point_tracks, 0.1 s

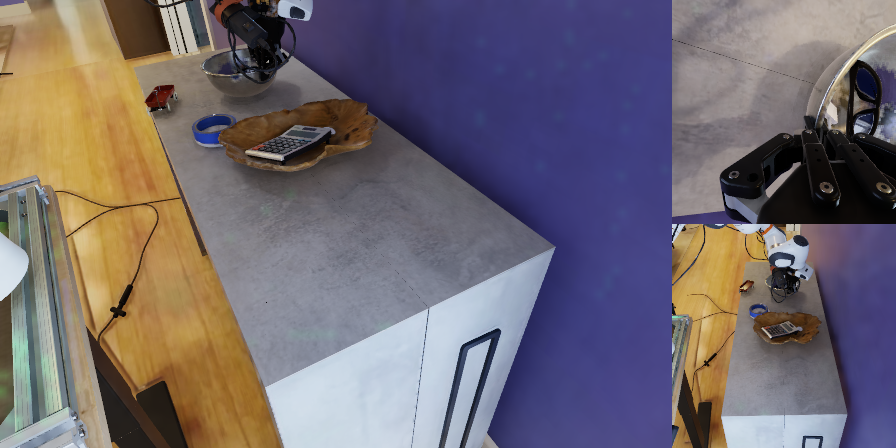R -171 -352 1005, -20 56 80, -68 -67 30, 8. Camera 432, -6 -77 -64
0: (267.1, 27.7, 0.908)
1: (267.2, 78.3, 1.000)
2: (259.8, 71.5, 1.009)

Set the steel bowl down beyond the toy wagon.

0: (267.4, 33.0, 0.920)
1: (266.4, 81.4, 1.014)
2: (261.4, 76.5, 1.020)
